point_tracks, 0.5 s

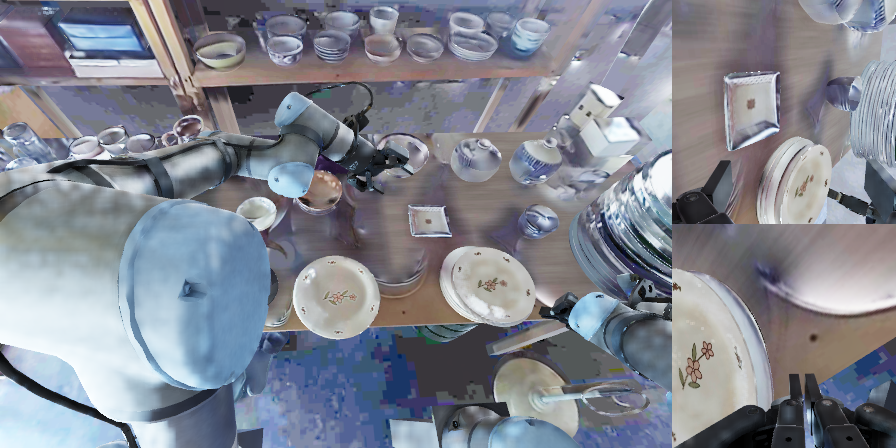R 493 207 720, -41 15 90, 67 72 18, 5. L 150 -102 748, 78 37 51, 63 -42 -66, 87. Camera 753, 3 -53 -85
0: (608.7, 319.7, 0.612)
1: (543.9, 309.2, 0.718)
2: (549.7, 316.3, 0.722)
10: (361.3, 158.2, 0.687)
11: (415.2, 170.3, 0.713)
12: (381.7, 192.6, 0.783)

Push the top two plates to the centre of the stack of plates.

0: (589.9, 301.4, 0.622)
1: (537.2, 307.2, 0.729)
2: (544.3, 312.3, 0.728)
10: (361.2, 158.2, 0.687)
11: (415.2, 170.2, 0.713)
12: (381.5, 192.6, 0.783)
